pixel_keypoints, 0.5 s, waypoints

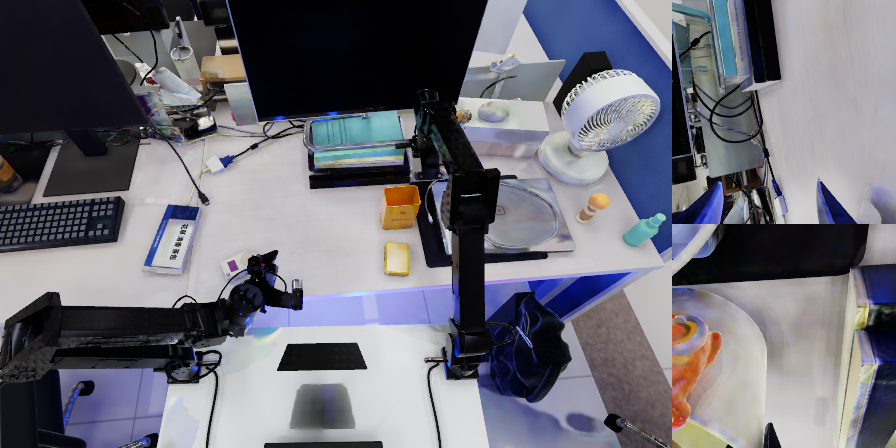R 252 -195 1095, 17 19 97, -98 3 17, 5. L -140 85 891, 31 -60 74, -7 76 64, 46. Camera 914, -2 -51 -86

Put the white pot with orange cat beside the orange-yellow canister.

R597353457596383462590384461 L414613500439569498438542503
